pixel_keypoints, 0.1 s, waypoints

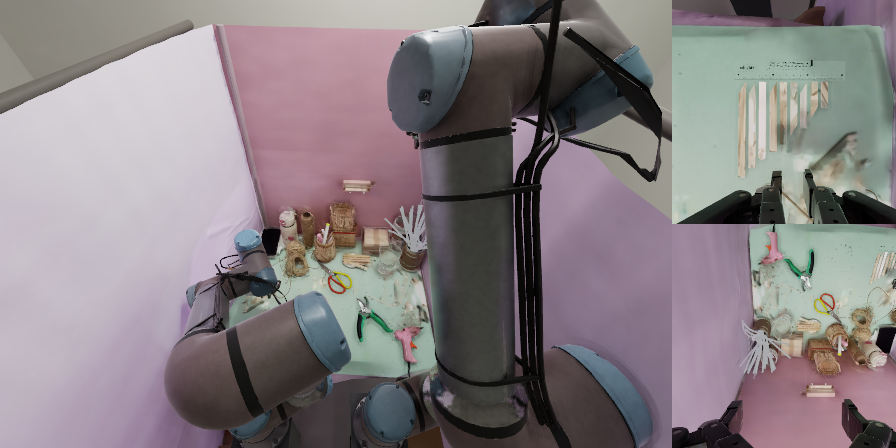R 209 -162 539, 2 30 96, -100 -4 3, 88. L -263 262 986, -1 70 71, -99 -8 6, 22. Camera 987, 1 -70 -71

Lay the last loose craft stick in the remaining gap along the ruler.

R627318500630383500574381500 L424576500423602501437604500
